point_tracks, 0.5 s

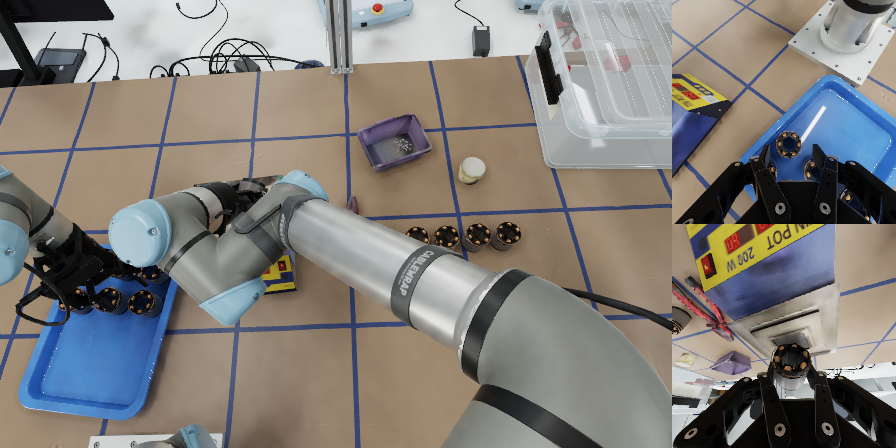R -167 -64 745, 22 -26 94, -96 -22 17, 49. L -403 136 735, 29 64 71, -77 60 -22, 70. Camera 793, -6 -41 -91
0: (219.7, 203.9, 0.632)
1: (267.5, 194.9, 0.739)
2: (234.8, 187.4, 0.751)
10: (79.7, 259.0, 0.650)
11: (106.4, 309.5, 0.725)
12: (148.0, 279.9, 0.745)

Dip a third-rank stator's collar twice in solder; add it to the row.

0: (224.0, 174.4, 0.589)
1: (260.0, 188.6, 0.705)
2: (245.1, 185.2, 0.710)
10: (79.8, 258.9, 0.650)
11: (106.4, 309.5, 0.725)
12: (148.0, 279.8, 0.745)
